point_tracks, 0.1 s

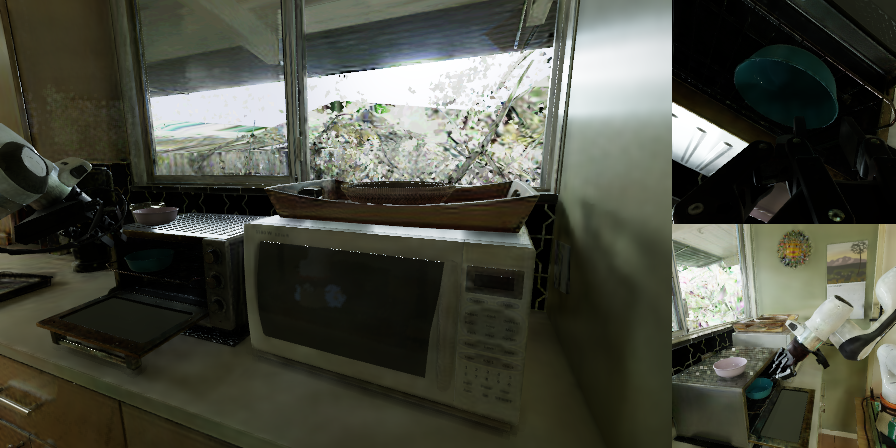R -544 40 806, 23 60 77, -93 37 -1, 31. Camera 428, -2 -98 -19
0: (74.4, 209.3, 0.714)
1: (125.1, 236.3, 0.806)
2: (105.8, 243.9, 0.806)

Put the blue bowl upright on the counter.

0: (74.1, 209.5, 0.714)
1: (120.9, 238.4, 0.809)
2: (100.2, 244.6, 0.805)
